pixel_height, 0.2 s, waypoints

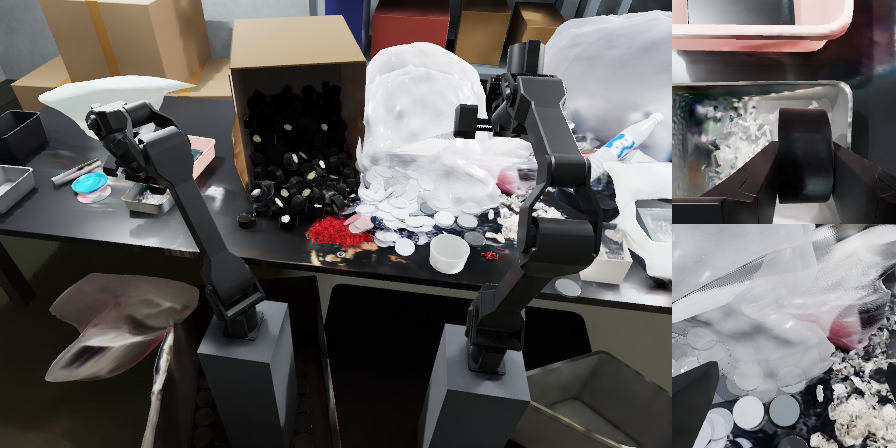R 327 443 798, 13 66 74, 99 -2 -15, 86. L -454 647 903, 10 91 41, 97 1 -25, 20. Camera 714, 0 65 76, 100 0 0

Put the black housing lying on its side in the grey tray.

R496133271500500500500 L157186062500501500495
